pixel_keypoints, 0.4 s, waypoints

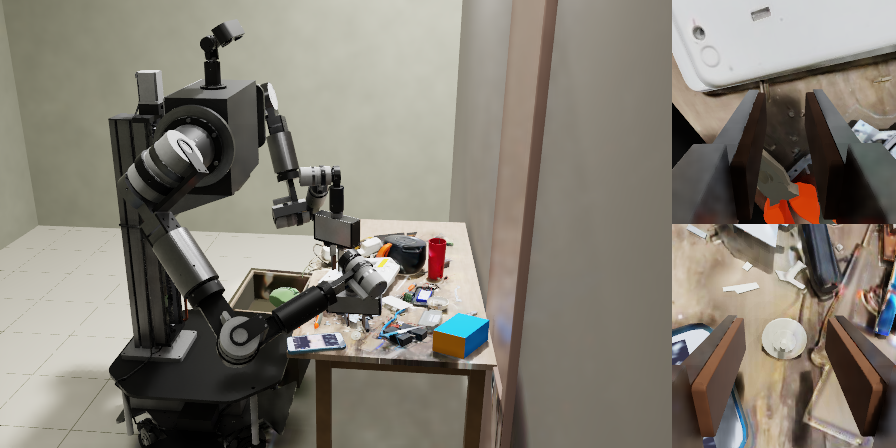R 53 264 1785, 7 61 79, 99 4 -12, 35. L 3 130 2043, 1 93 37, 81 21 -54, 16. Camera 913, 0 -94 -34

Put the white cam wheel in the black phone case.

R518611500509646500532648500 L494508498500565497487561497
